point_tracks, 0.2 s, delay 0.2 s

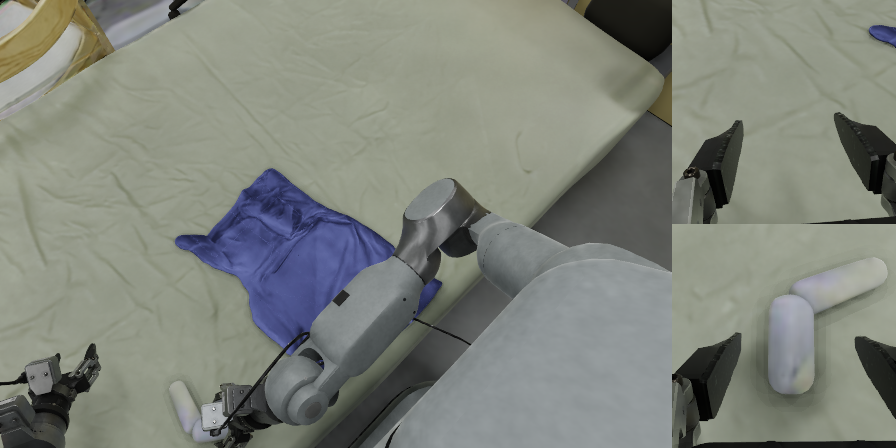R -228 381 913, -56 43 71, -17 -89 42, 75. L -493 244 904, -23 -36 91, 95 -27 13, 60. Camera 1093, 0 -42 -91
0: (243.2, 413.1, 0.828)
1: (218.4, 449.7, 0.893)
2: (215.3, 396.7, 0.933)
10: (56.7, 395.8, 0.795)
11: (97.5, 346.2, 0.909)
12: (54.4, 359.0, 0.899)

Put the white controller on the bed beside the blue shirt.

0: (246.8, 413.1, 0.803)
1: (221.0, 451.3, 0.867)
2: (217.2, 397.0, 0.907)
10: (56.7, 395.7, 0.795)
11: (97.8, 346.1, 0.909)
12: (54.2, 359.0, 0.899)
